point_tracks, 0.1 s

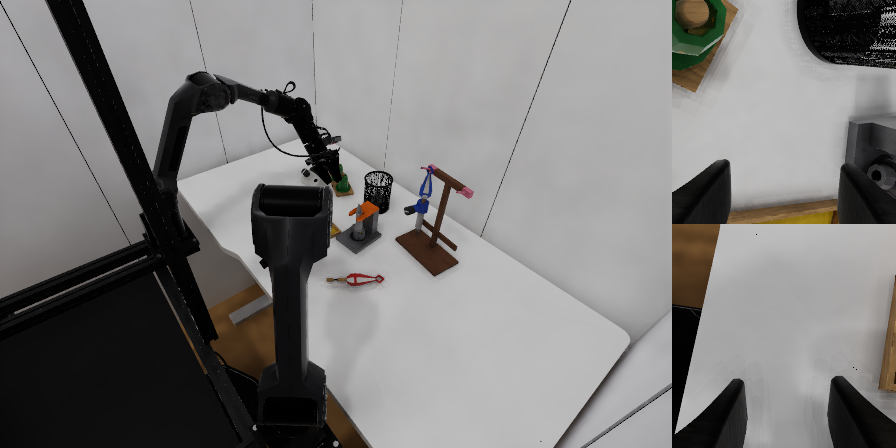R -143 80 881, -43 36 83, 68 -48 56, 36. L -9 -135 1058, 46 83 32, 59 -1 -81, 45. Camera 696, 0 -75 -67
0: (294.2, 240.4, 0.782)
1: (269.4, 262.2, 0.866)
2: (286.8, 250.2, 0.897)
10: (313.4, 142.4, 1.020)
11: (339.3, 177.4, 1.032)
12: (326.7, 179.9, 1.084)

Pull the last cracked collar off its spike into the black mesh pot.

0: (294.3, 240.4, 0.782)
1: (269.3, 262.2, 0.866)
2: (286.9, 250.1, 0.897)
10: (315.1, 145.3, 1.007)
11: (341.1, 180.9, 1.019)
12: (325.6, 185.1, 1.064)
